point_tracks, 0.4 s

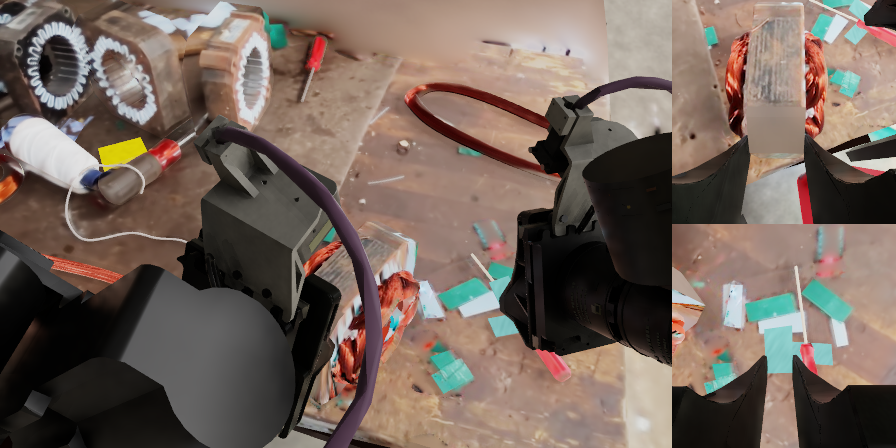R 153 61 478, -26 -15 95, 96 -16 24, 18. L -25 77 406, 53 -24 82, 81 43 -40, 40. Camera 454, 1 -68 -73
0: (626.1, 348.3, 0.364)
1: (498.8, 301.0, 0.474)
2: (539.0, 292.6, 0.483)
10: (171.8, 420.8, 0.308)
11: (334.5, 354.6, 0.395)
12: (268.3, 312.2, 0.418)

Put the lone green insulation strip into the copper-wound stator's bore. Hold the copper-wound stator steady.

0: (631.0, 387.2, 0.349)
1: (467.8, 339.5, 0.441)
2: (495.3, 319.0, 0.455)
10: (171.8, 420.8, 0.308)
11: (330.6, 352.1, 0.396)
12: (271.8, 314.4, 0.417)
